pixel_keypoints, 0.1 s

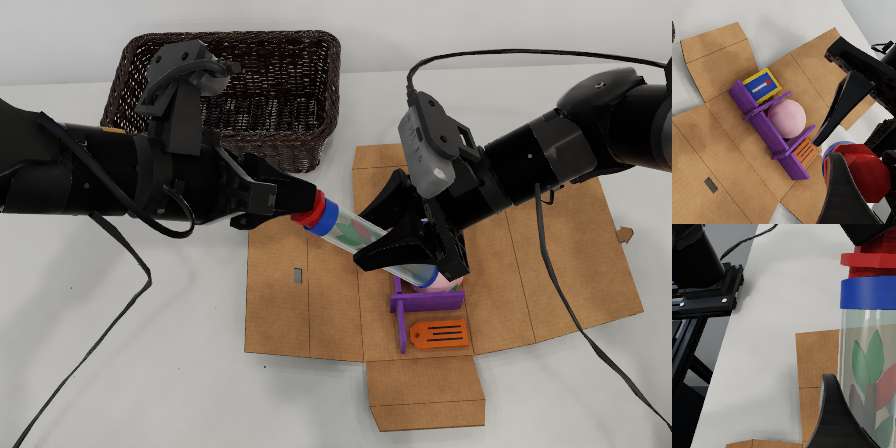R 28 16 514, -81 45 37, -8 -72 69, 32. L -37 -26 463, 77 6 64, 62 18 -76, 22. Camera 625, -5 -50 -86

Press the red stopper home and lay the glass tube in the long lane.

R651432500534552507529502493 L306450522464457508446452493
